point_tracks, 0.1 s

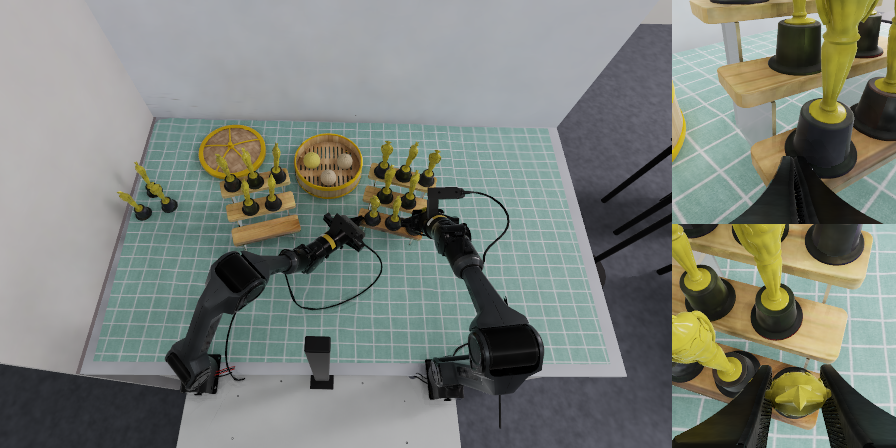R 230 -27 982, -4 -29 96, 100 -2 3, 28. L 69 -11 1078, 68 -47 56, 70 64 -31, 0. Camera 1022, 2 -46 -89
0: (435.1, 227.0, 0.867)
1: (413.0, 214.1, 0.981)
2: (430.6, 213.7, 0.983)
10: (331.4, 240.7, 1.011)
11: (362.0, 222.4, 1.075)
12: (357.1, 218.1, 1.081)

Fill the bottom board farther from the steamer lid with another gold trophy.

0: (434.3, 229.8, 0.874)
1: (413.7, 217.0, 0.989)
2: (428.7, 216.7, 0.990)
10: (329.6, 245.0, 1.026)
11: (358.9, 228.6, 1.097)
12: (354.0, 224.3, 1.103)
